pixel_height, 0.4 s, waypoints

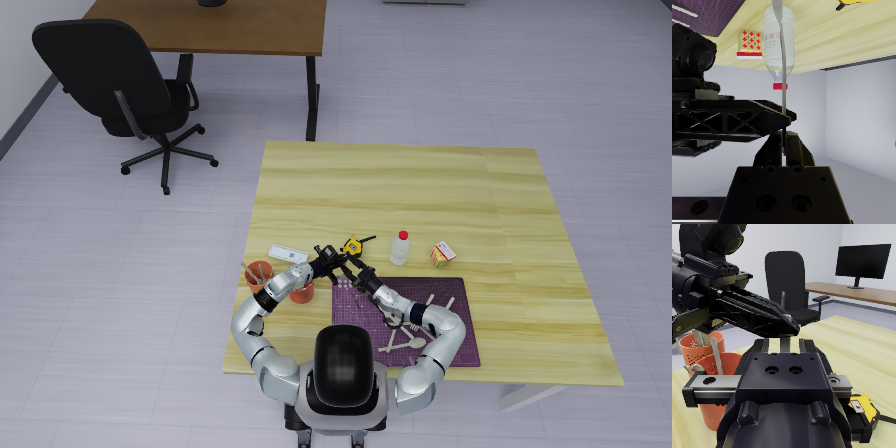R 41 987 551, -72 0 69, 69 -1 72, 29. L 40 969 555, 79 32 53, -55 0 83, 2. Camera 1184, 1 82 57, 100 -1 0

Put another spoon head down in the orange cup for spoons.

R355269176491504490501 L346258216499501499498
